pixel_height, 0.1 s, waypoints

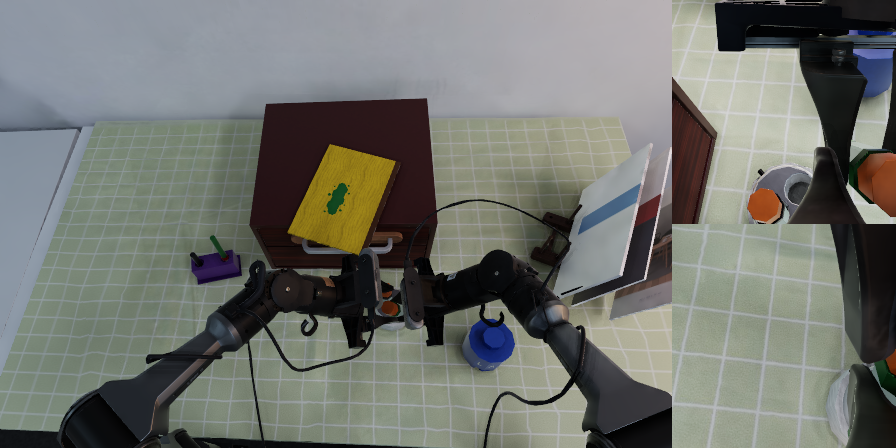R 45 779 251, -64 77 4, -6 -11 99, 24. L 25 736 248, 75 66 11, 6 10 -99, 45. Camera 945, -7 88 48, 100 8 0

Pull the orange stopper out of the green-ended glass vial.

R398310166500500500476 L389307201499501500496
